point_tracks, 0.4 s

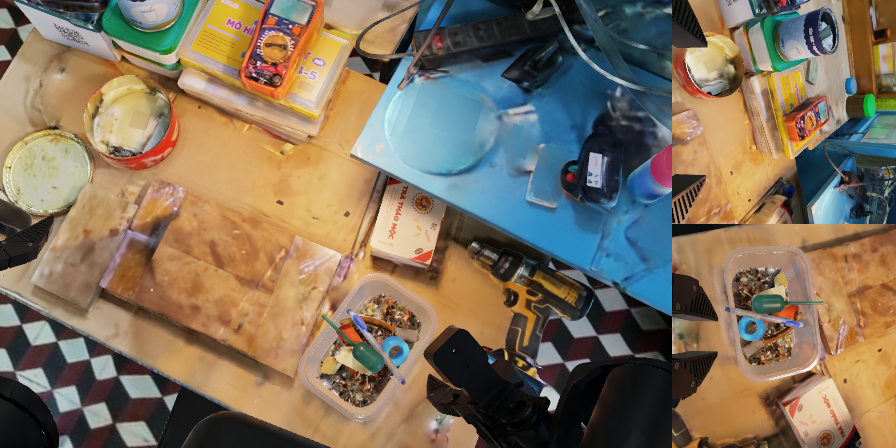R 148 200 905, -24 -1 97, 72 -67 17, 30. L -382 -47 866, 56 -43 71, 72 68 -16, 108. Camera 1108, 0 -25 -97
0: (489.0, 397.6, 0.788)
1: (434.6, 388.0, 0.901)
2: (460.5, 361.5, 0.909)
10: (-57.3, 227.3, 0.781)
11: (67.5, 220.8, 0.856)
12: (2.5, 153.2, 0.876)

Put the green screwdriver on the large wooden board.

0: (447.3, 390.9, 0.803)
1: (402.5, 387.4, 0.919)
2: (437.3, 351.6, 0.926)
